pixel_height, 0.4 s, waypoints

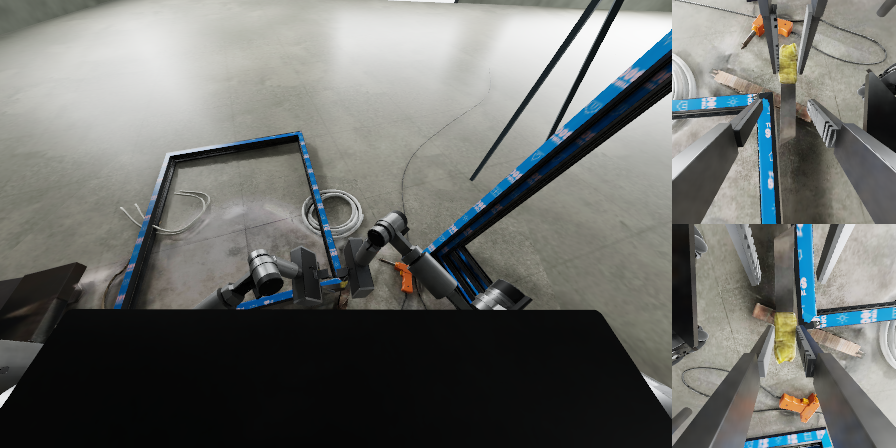R 38 732 252, -20 98 -3, -15 0 99, 22. L -16 725 246, 53 84 10, 17 1 -99, 46. Base. Camera 946, 0 82 57, 100 0 0

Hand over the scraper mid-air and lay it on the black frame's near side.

R346283220500501500478 L330284221500500500499 B500500500
